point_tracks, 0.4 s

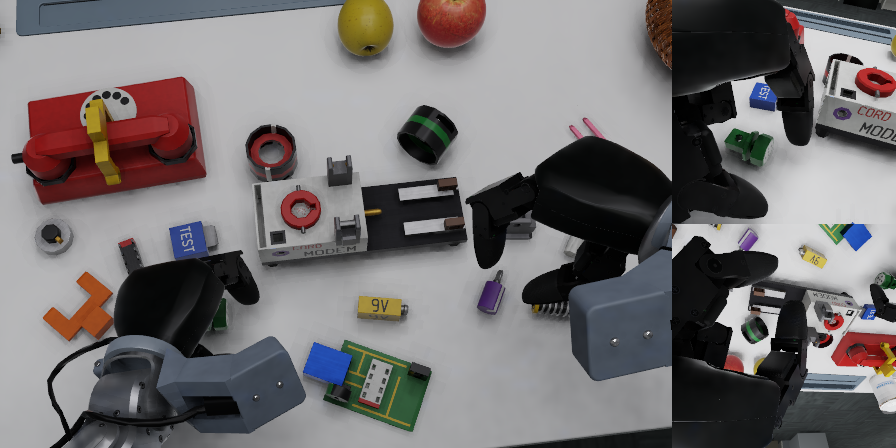R 129 35 609, -35 56 75, -77 -63 11, 28, tips 4 66 127, 3 100 122, -41 42 60. L -82 94 744, 41 32 85, -17 95 -28, 46, tips 3 -57 120, -1 -116 127, -40 -49 61. Camera 776, 0 -34 -94
0: (610.3, 173.5, 0.518)
1: (537.5, 292.4, 0.606)
2: (486.5, 251.0, 0.611)
3: (0.004, 0.066, 0.127)
4: (0.003, 0.100, 0.122)
5: (-0.041, 0.042, 0.060)
10: (166.2, 294.7, 0.642)
11: (237.3, 364.7, 0.735)
12: (251.9, 292.2, 0.753)
13: (0.003, -0.057, 0.120)
14: (-0.001, -0.116, 0.127)
15: (-0.040, -0.049, 0.061)

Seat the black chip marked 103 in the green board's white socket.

0: (609.9, 173.6, 0.518)
1: (540.7, 295.4, 0.606)
2: (482.7, 248.4, 0.612)
3: (0.004, 0.067, 0.127)
10: (102.7, 259.4, 0.642)
11: (187.2, 329.7, 0.737)
12: (192.9, 250.2, 0.757)
14: (-0.001, -0.115, 0.127)
